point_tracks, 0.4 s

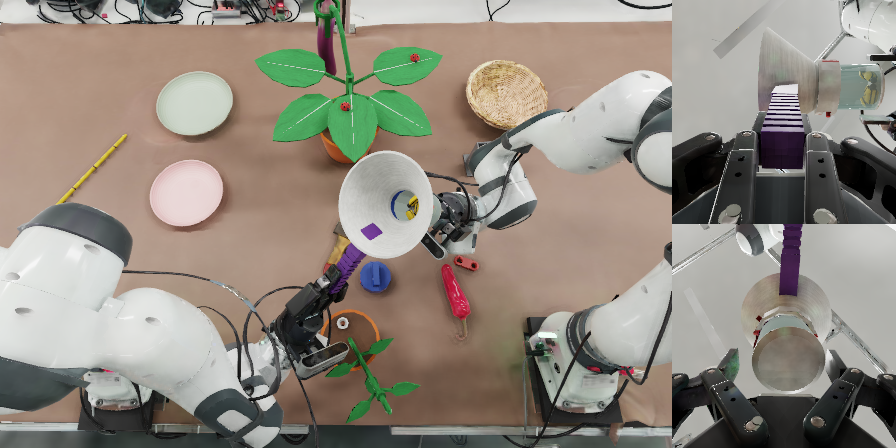R 147 -30 717, -58 -2 -82, 57 71 -42, 82. L 5 79 694, 51 -71 -48, 63 -6 77, 23. Camera 1053, -1 -35 -94
0: (445.9, 210.3, 0.814)
1: (402.1, 187.0, 0.738)
2: (440.7, 227.8, 0.695)
10: (304.7, 314.2, 0.752)
11: (346.7, 269.0, 0.711)
12: (330.5, 272.8, 0.678)

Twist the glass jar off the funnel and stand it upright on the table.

0: (446.5, 210.5, 0.811)
1: (412.9, 198.7, 0.723)
2: (429.7, 216.4, 0.704)
10: (304.5, 314.1, 0.752)
11: (342.4, 269.9, 0.702)
12: (334.9, 271.7, 0.686)
